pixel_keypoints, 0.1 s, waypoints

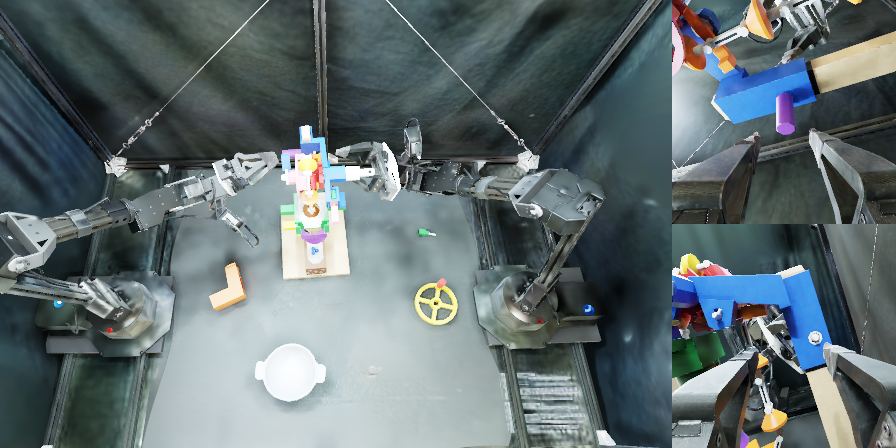R 16 -130 880, -90 -18 -40, -15 -73 66, 49. L -133 -135 883, 94 -34 7, -4 9 100, 37. Camera 1043, 2 -43 -90

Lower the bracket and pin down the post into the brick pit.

R542418509497420504493380497 L382432500438409500435399500
